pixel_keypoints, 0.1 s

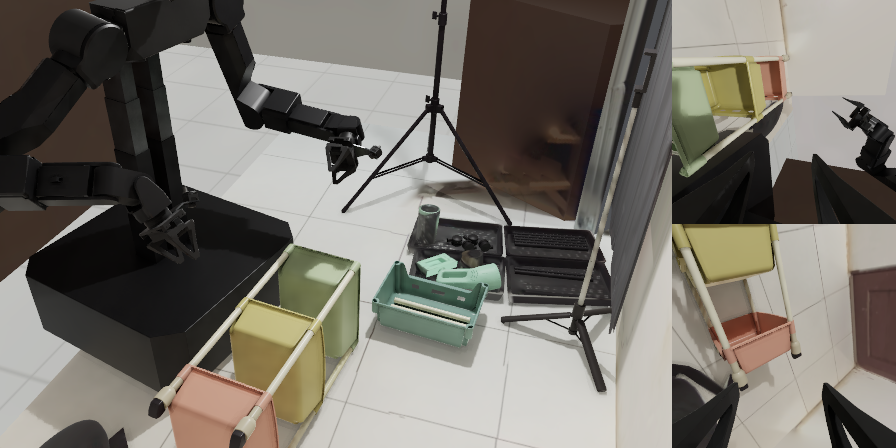R -313 67 1372, 53 80 27, 65 -18 -74, 64. L -4 -131 1734, -30 77 -57, -24 -64 -73, 46. Base. Camera 1403, 0 -83 -56

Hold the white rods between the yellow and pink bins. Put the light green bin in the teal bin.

R315474501337550502359539501 L509382500494414499498438495 B500500500
